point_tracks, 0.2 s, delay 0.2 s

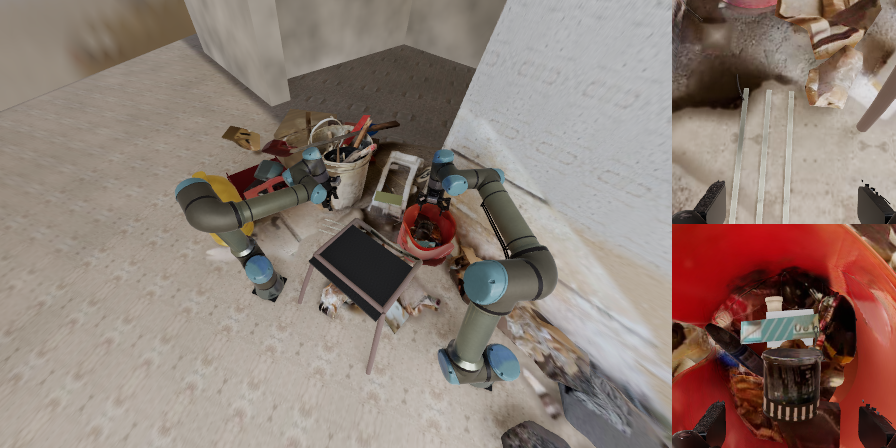R 466 -58 1115, 12 67 73, -88 -27 40, 87. L -11 -103 1193, 32 67 67, -31 75 -59, 87. Camera 1163, 0 -60 -80
0: (435.1, 193.5, 1.027)
1: (441.8, 215.0, 1.094)
2: (419.2, 209.6, 1.136)
10: (325.8, 187.0, 1.112)
11: (330.5, 211.9, 1.162)
12: (337.0, 197.7, 1.225)

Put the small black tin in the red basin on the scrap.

0: (435.4, 191.7, 1.015)
1: (442.6, 213.4, 1.081)
2: (419.6, 208.2, 1.125)
10: (325.8, 187.0, 1.113)
11: (330.6, 211.9, 1.162)
12: (337.0, 197.7, 1.225)
